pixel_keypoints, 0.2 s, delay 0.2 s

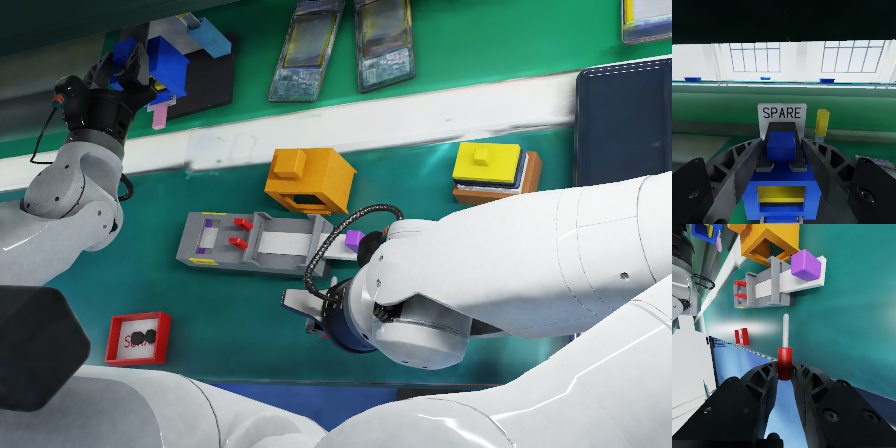R -10 114 849, -31 22 92, 93 29 25, 15. L -292 -234 1097, 9 -85 52, 89 -16 -42, 45. Camera 817, -45 -36 -82

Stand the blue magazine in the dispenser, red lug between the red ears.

R530640500482656502500662498 L269344502308235503273252501
